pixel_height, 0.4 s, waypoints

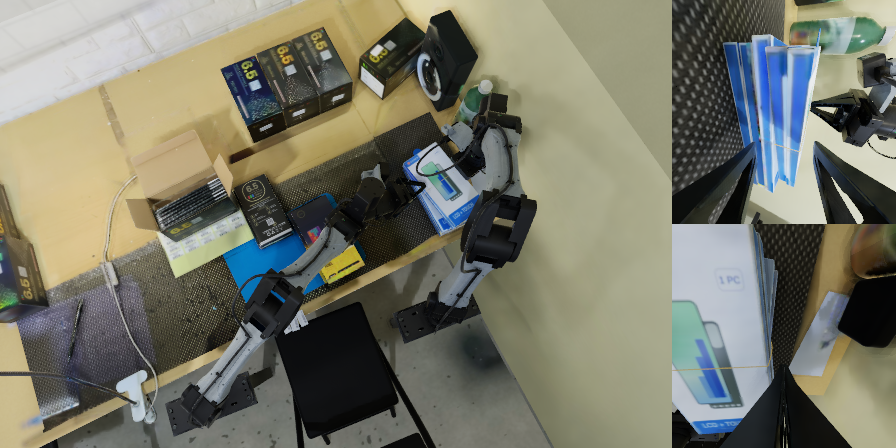R 329 1054 415, 0 100 3, 81 -2 58, 0. L 199 1072 357, 86 34 39, 28 -94 20, 59. Camera 1139, -1 97 25, 100 1 0

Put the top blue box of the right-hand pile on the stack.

R466168085500500500500 L419193066499501499501
